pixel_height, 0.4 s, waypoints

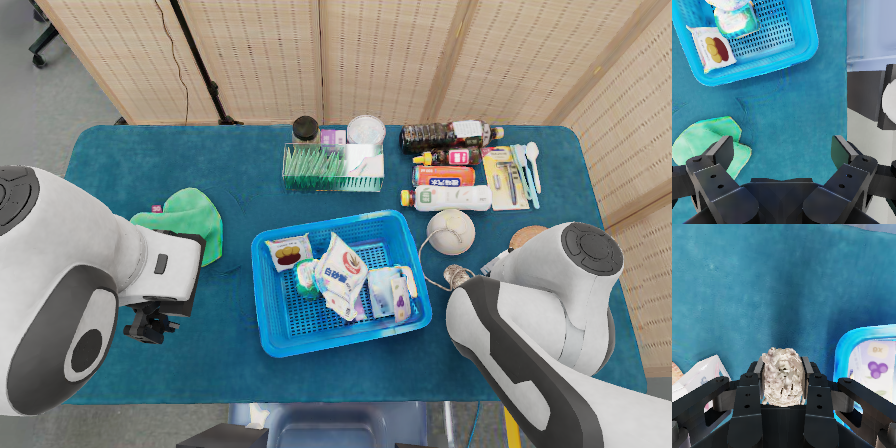R 283 724 123, -3 100 -2, -99 -3 -14, 29. L -231 558 106, 2 100 0, -8 0 -100, 85. Camera 875, 1 93 37, 100 -1 0

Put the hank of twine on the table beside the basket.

R473305084501516497471
